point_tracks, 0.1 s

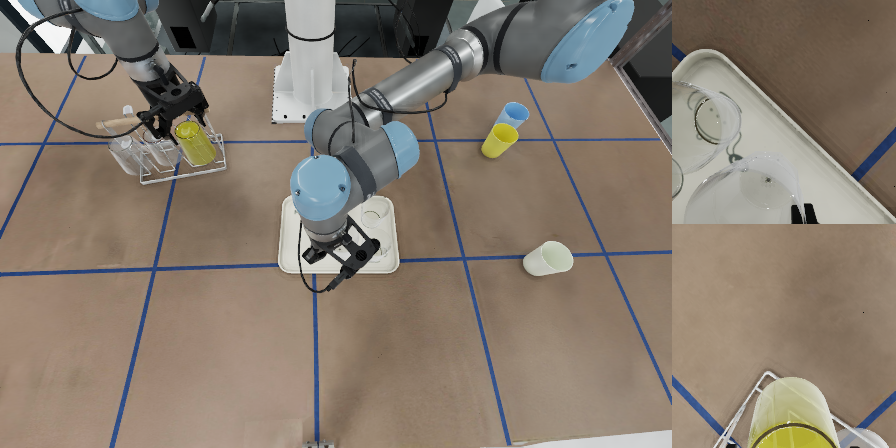R -362 -224 690, -4 41 91, -67 66 -33, 78. L -13 56 643, 2 34 94, -71 67 -23, 5. Camera 704, 5 -41 -91
0: (164.0, 92.3, 0.580)
1: (205.6, 122.2, 0.706)
2: (171.9, 144.3, 0.674)
10: (327.5, 231.7, 0.531)
11: (326.2, 252.0, 0.640)
12: (334.0, 244.4, 0.646)

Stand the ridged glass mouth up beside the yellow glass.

0: (164.8, 94.2, 0.584)
1: (206.0, 123.7, 0.709)
2: (172.6, 145.7, 0.677)
10: (326.6, 232.1, 0.535)
11: (326.2, 251.5, 0.645)
12: (332.4, 245.5, 0.650)
